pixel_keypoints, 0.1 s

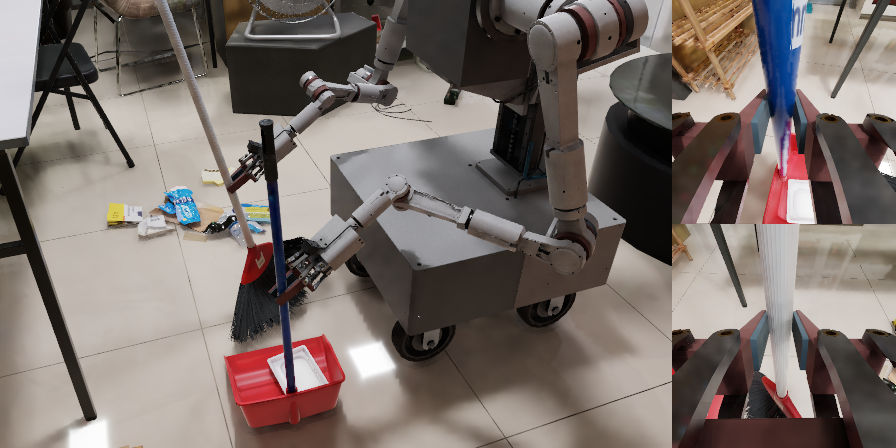R -261 -99 1528, -75 66 7, -38 -52 76, 21. L -110 138 1196, -73 68 -7, -52 -49 70, 19. Base. Camera 1209, 0 -83 -56

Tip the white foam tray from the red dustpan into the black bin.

R427393503394444507391439496 L488540490440599485445608496 B500500500
